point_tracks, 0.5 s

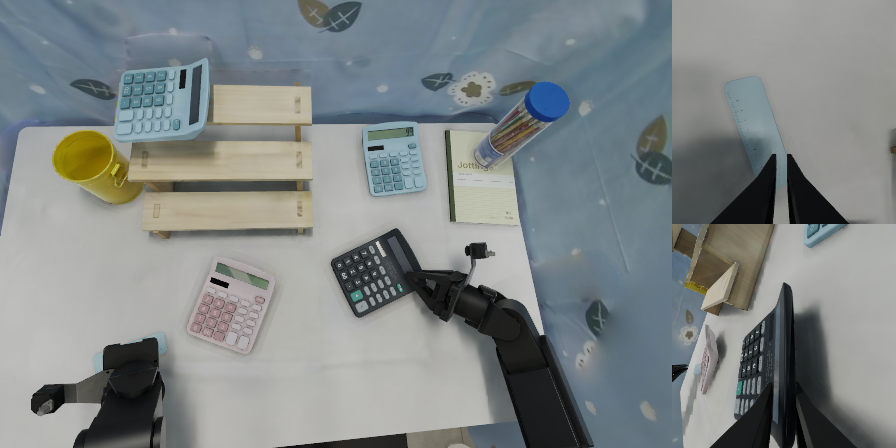R 144 98 643, -81 -35 48, 53 -7 85, 16. L -331 208 555, -53 -10 84, 3 -99 -10, 8. Camera 663, 8 -27 -96
0: (477.7, 306.2, 0.586)
1: (409.8, 278.4, 0.627)
2: (416.4, 274.6, 0.658)
10: (133.6, 390.9, 0.454)
11: (130.4, 344.6, 0.554)
12: (130.8, 361.4, 0.557)

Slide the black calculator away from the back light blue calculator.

0: (486.9, 311.3, 0.563)
1: (417.2, 281.5, 0.612)
2: (420.8, 279.3, 0.629)
10: (129.8, 390.5, 0.451)
11: (126.2, 342.8, 0.549)
12: (126.6, 360.2, 0.553)
